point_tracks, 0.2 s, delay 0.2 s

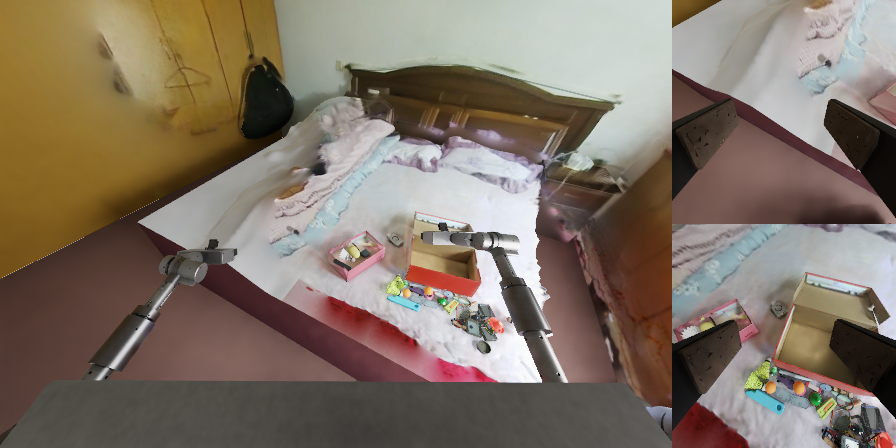R 394 50 924, -2 1 100, 100 0 2, 78. L -441 111 902, 0 1 100, 100 -1 0, 78. Base. Camera 1008, 1 -73 -68
0: (448.5, 237.8, 0.804)
1: (421.3, 236.2, 0.923)
2: (445.3, 236.3, 0.925)
10: (207.0, 256.2, 0.782)
11: (236.6, 252.0, 0.902)
12: (211.8, 252.3, 0.902)
base: (0.000, 0.000, 0.000)

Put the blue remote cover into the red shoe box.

0: (448.5, 237.8, 0.804)
1: (421.3, 236.2, 0.923)
2: (445.4, 236.3, 0.925)
base: (0.020, 0.004, 0.028)
